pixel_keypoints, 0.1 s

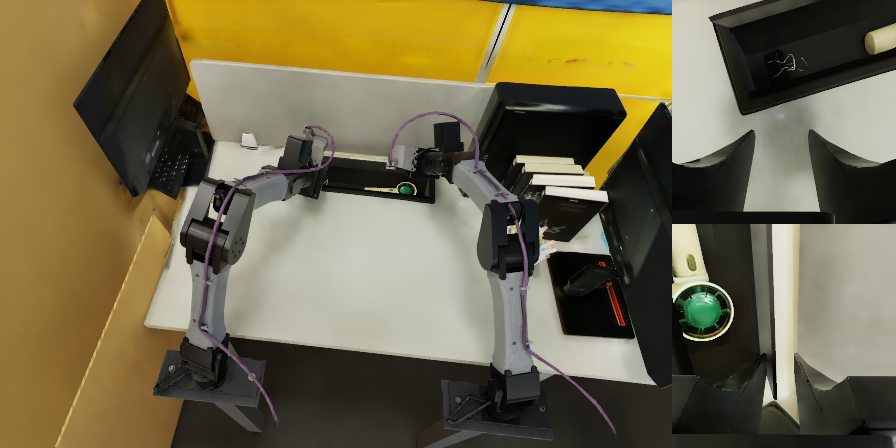R 246 -169 1175, -35 -14 93, 11 -99 -11, 24. L -70 -106 1139, 27 -19 95, 92 34 -19, 48. Camera 957, 3 -54 -84

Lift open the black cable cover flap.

R610411503584417502586399502 L459450500485448501465438499
